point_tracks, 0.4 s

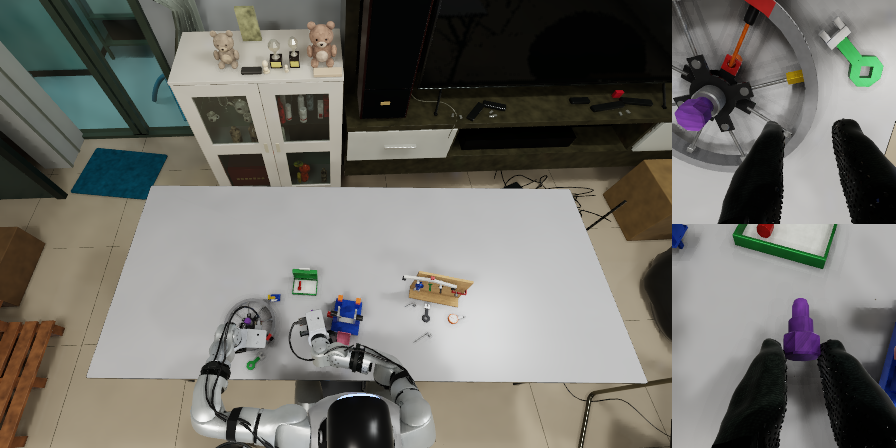R -72 316 1116, -20 -33 92, 97 -21 13, 18. L -282 367 1039, 5 45 89, 0 89 -45, 25. Camera 1169, 0 -49 -87
0: (319.8, 343.9, 1.005)
1: (308.5, 321.5, 1.113)
2: (319.8, 318.6, 1.118)
10: (231.2, 337.9, 0.932)
11: (242.9, 351.5, 1.029)
12: (244.7, 336.1, 1.049)

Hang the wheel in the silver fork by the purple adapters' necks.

0: (319.7, 343.9, 1.005)
1: (311.2, 320.8, 1.114)
2: (317.2, 319.3, 1.117)
10: (232.3, 340.0, 0.949)
11: (241.9, 354.4, 1.044)
12: (244.2, 339.4, 1.065)
